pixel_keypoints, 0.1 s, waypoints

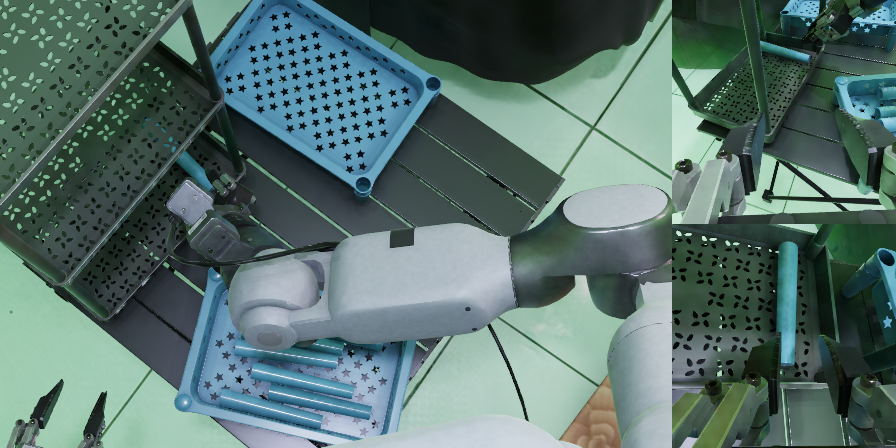R -170 -55 1296, -32 -45 83, 65 -75 -15, 28. L -283 188 1129, 21 -71 68, 97 24 -6, 45. Camera 1334, 0 -23 -97

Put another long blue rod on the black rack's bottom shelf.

R457549474408522475431470478 L203878499273763500221743500
